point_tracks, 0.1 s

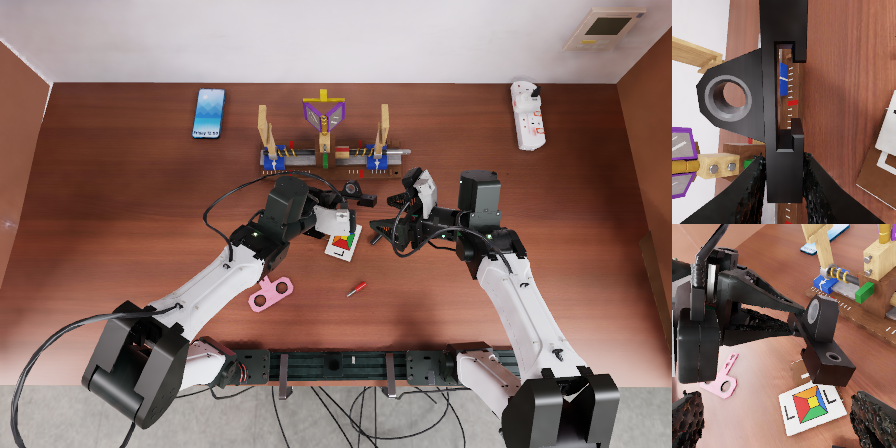R 95 -21 738, -84 -18 51, 50 -61 61, 73. L -8 -55 808, 56 -38 74, 2 90 44, 18. Camera 903, 0 -31 -95
0: (445.1, 224.2, 0.676)
1: (374.0, 227.6, 0.709)
2: (394.2, 199.5, 0.766)
10: (296.9, 219.0, 0.719)
11: (332.6, 206.3, 0.816)
12: (332.1, 190.0, 0.799)

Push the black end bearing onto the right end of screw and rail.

0: (431.7, 228.1, 0.693)
1: (362.6, 233.5, 0.721)
2: (381.4, 206.8, 0.783)
10: (287.9, 226.2, 0.718)
11: (326.3, 207.1, 0.806)
12: (326.9, 199.0, 0.796)
